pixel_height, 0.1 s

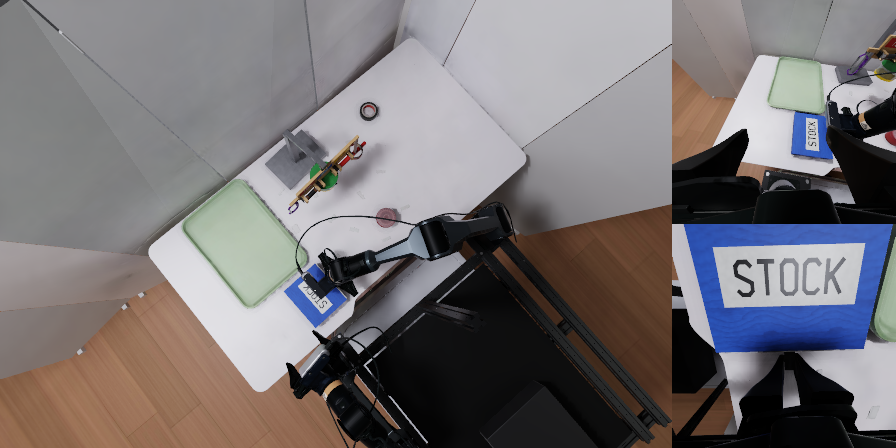R 1 1259 6, -6 100 -7, -66 1 75, 12. L -83 1038 -182, -57 61 54, 64 -8 76, 100. Camera 1284, 0 99 14, 100 0 0

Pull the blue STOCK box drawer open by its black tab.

R337276024500501500488
